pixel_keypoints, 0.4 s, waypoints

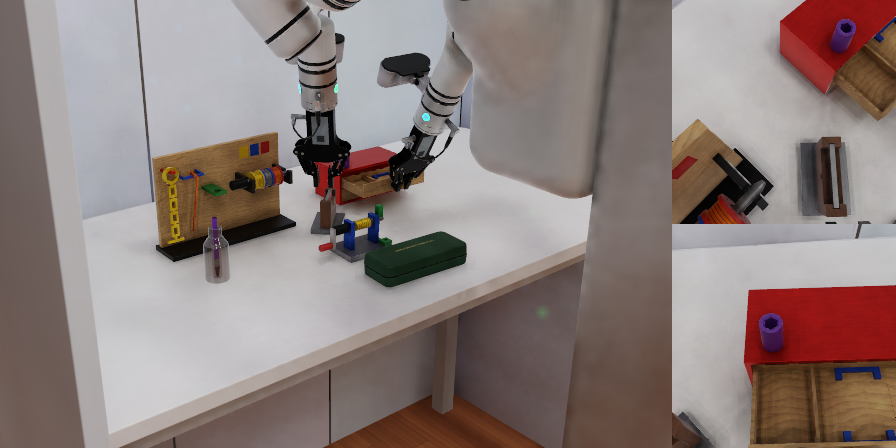R 116 -73 1532, -28 67 69, 81 -23 54, 12. L -20 -74 1401, 3 79 61, 99 5 -12, 17. Camera 578, 0 -92 -39

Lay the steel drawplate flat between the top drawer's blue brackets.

R590366498562442500571438496 L485337500497433500478432500
